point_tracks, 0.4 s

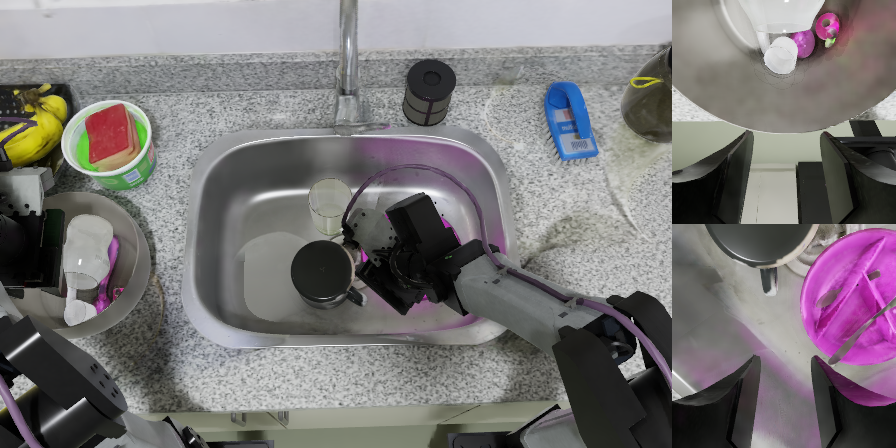R 92 98 890, -39 10 91, 57 -76 32, 41. L -394 84 734, 1 29 96, 100 -2 0, 55. Camera 1024, 0 -41 -91
0: (434.5, 284.9, 0.780)
1: (382.8, 299.8, 0.880)
2: (403.0, 269.6, 0.900)
10: (-15.8, 267.4, 0.619)
11: (67.7, 286.6, 0.734)
12: (11.6, 287.9, 0.734)

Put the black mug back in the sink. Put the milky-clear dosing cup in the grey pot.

0: (457.3, 281.7, 0.751)
1: (403.3, 300.4, 0.851)
2: (424.6, 269.9, 0.872)
10: (-17.5, 266.8, 0.617)
11: (66.2, 285.7, 0.732)
12: (9.8, 286.8, 0.731)
